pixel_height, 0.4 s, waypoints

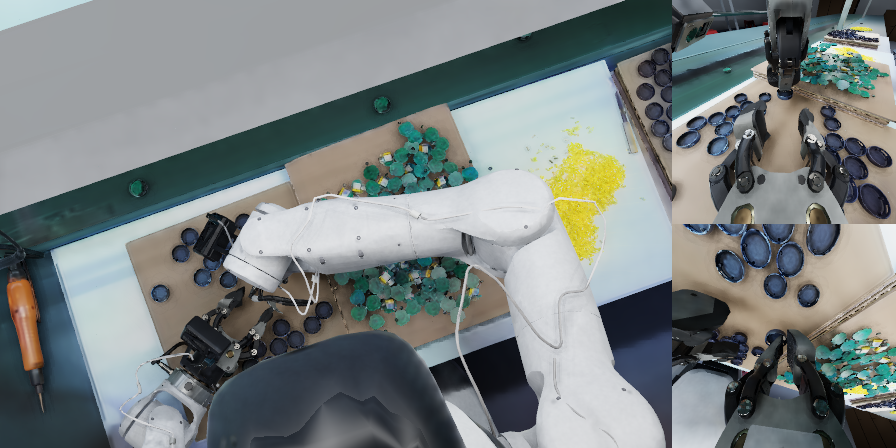R -84 1264 129, 1 100 1, 45 -1 89, 4. L -129 1264 69, 58 9 81, 81 0 -58, 42. Camera 1296, 0 99 15, 100 0 0

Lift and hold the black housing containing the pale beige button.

R279270038499517500496 L258298031500500500499
